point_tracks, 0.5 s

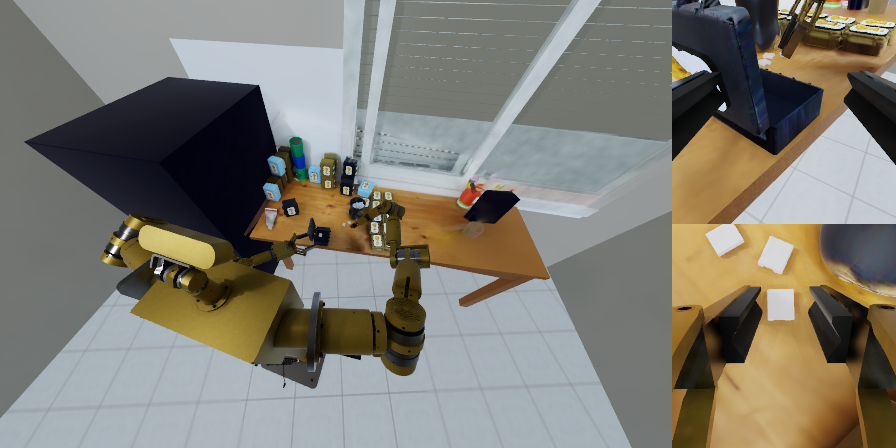R 123 3 1259, -31 24 92, 74 -55 39, 34. L -141 93 1104, 83 -28 49, 53 69 -50, 80. Camera 1031, 0 -59 -80
0: (362.4, 219.9, 1.148)
1: (351.6, 226.7, 1.248)
2: (357.2, 222.3, 1.269)
10: (292.8, 246.8, 1.046)
11: (316.1, 246.2, 1.079)
12: (308.1, 233.8, 1.129)

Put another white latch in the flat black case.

0: (362.1, 219.8, 1.147)
1: (352.6, 225.7, 1.252)
2: (355.8, 223.2, 1.264)
10: (292.8, 246.9, 1.046)
11: (316.1, 246.3, 1.079)
12: (308.1, 233.7, 1.130)
